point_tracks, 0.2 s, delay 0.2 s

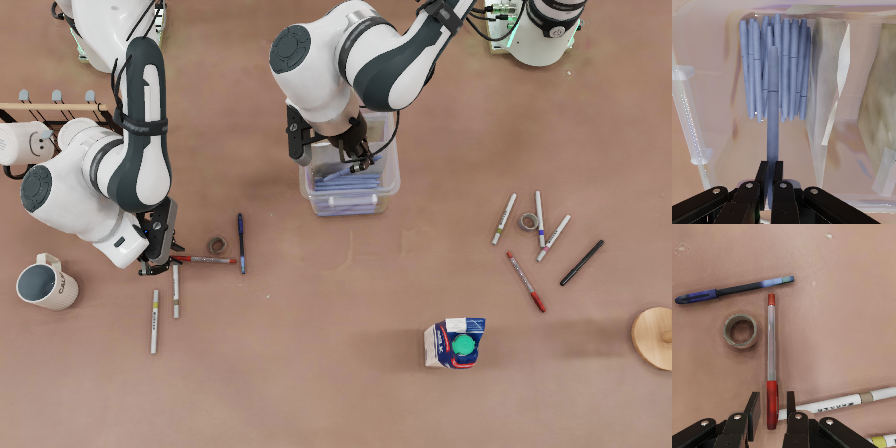R -336 66 1063, 32 34 88, -6 94 -34, 26. L 61 -129 998, 35 31 88, -8 -93 36, 8. Camera 1059, -2 -35 -94
0: (138.3, 236.9, 0.957)
1: (177.9, 244.9, 1.071)
2: (174.3, 265.7, 1.055)
10: (346.8, 129.8, 0.892)
11: (366.5, 152.3, 1.002)
12: (367.8, 164.9, 0.993)

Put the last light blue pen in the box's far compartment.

0: (144.8, 236.8, 0.969)
1: (184.4, 244.6, 1.082)
2: (181.0, 265.4, 1.066)
10: (341.9, 148.2, 0.940)
11: (361.5, 169.3, 1.049)
12: (362.3, 178.0, 1.042)
